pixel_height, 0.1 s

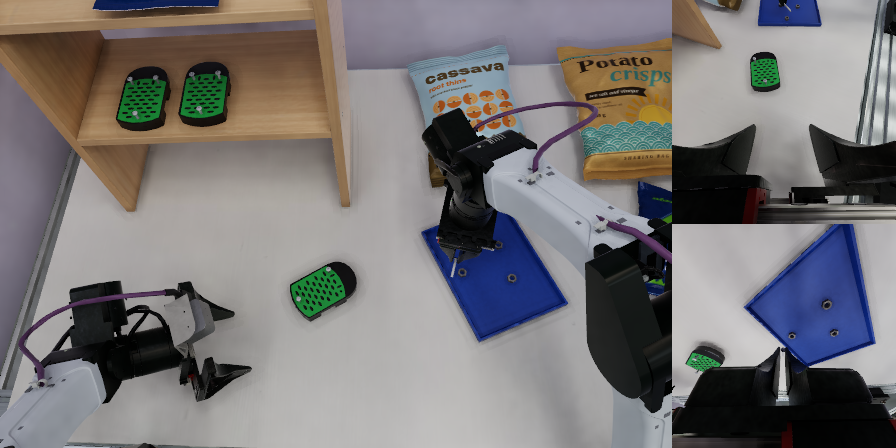R 122 796 357, 1 99 16, 96 3 -26, 7. L -210 794 227, 86 38 33, 36 -2 -93, 83. Camera 852, -7 88 46, 100 8 0

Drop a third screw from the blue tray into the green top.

R443244085530480495493 L236341059500500500500
